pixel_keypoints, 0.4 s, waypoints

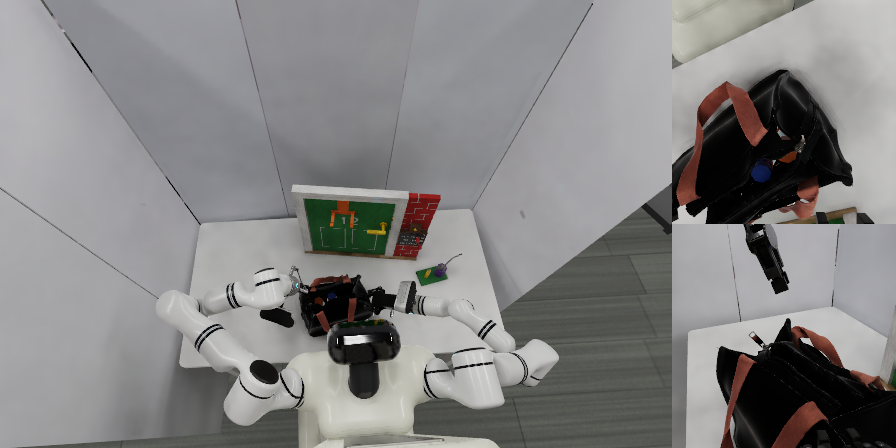R 94 251 1222, -82 3 57, 29 -84 46, 18. L -110 198 1160, 15 18 97, -93 -31 20, 26. Camera 1371, -2 -49 -87

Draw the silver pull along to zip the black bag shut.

R563619502530619505531610498 L459592503463590502474597504
